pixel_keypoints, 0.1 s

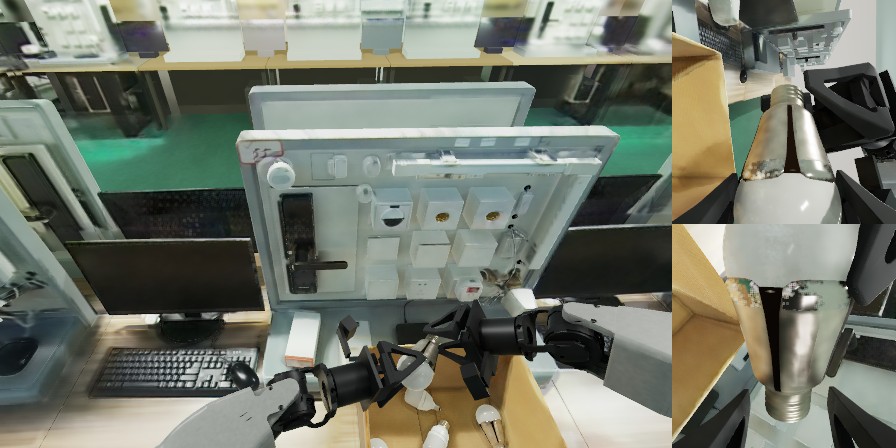R 181 207 600, -72 26 65, -49 -84 -21, 47. L 128 240 559, 94 -9 33, 17 -71 -68, 59. Base. Camera 980, 0 -77 -64

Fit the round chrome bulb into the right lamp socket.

R668666500608694501590647499 L510739500582700509569724492 B500500500
